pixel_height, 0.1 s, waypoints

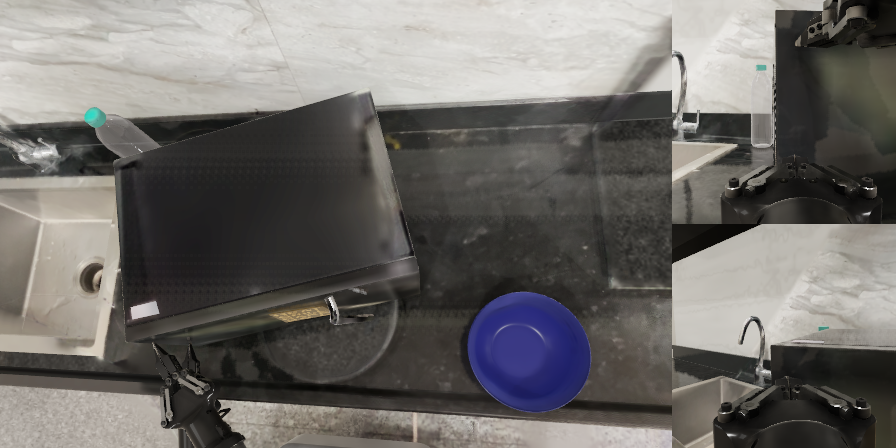R -396 676 17, -62 0 78, 78 0 62, 0. L -404 801 19, -13 0 99, 99 0 13, 0. Camera 885, -17 95 27, 98 17 0

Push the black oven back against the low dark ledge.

R157344211500500500500 L189339082500501500500
